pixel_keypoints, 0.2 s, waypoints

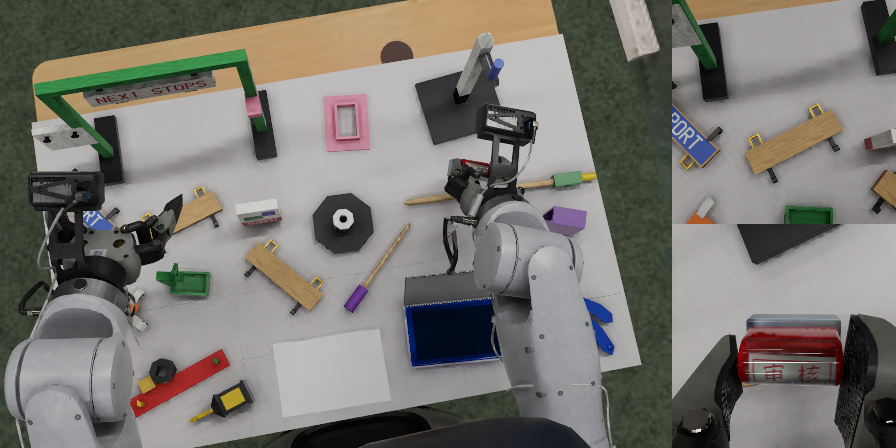R 184 -74 1121, -10 -49 87, 97 14 19, 42. L -243 -28 946, 0 -71 71, 100 -3 -3, 121. Camera 1186, 0 -17 -99

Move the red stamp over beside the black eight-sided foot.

R631490500596424502624431498
